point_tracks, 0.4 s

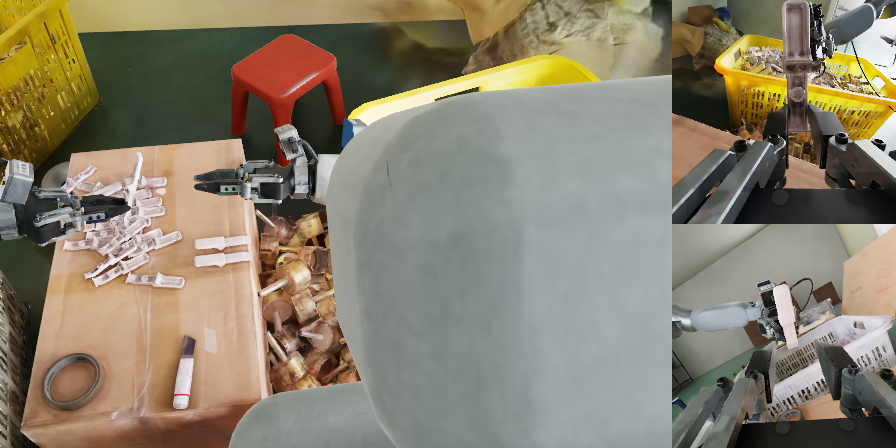R -190 -59 812, -97 4 -24, -24 -41 88, 35. L -299 -26 794, 91 -15 40, 41 57 -71, 16. Camera 845, 0 -63 -78
0: (286.0, 180.5, 0.840)
1: (203.1, 189.1, 0.787)
2: (202.0, 175.9, 0.836)
10: (24.6, 217.7, 0.746)
11: (123.0, 212.7, 0.781)
12: (119.5, 198.6, 0.807)

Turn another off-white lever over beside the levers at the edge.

0: (278.5, 181.4, 0.810)
1: (194.8, 170.8, 0.742)
2: (191.6, 161.8, 0.793)
10: (41.4, 214.8, 0.720)
11: (136.7, 186.7, 0.746)
12: (134.8, 181.3, 0.762)
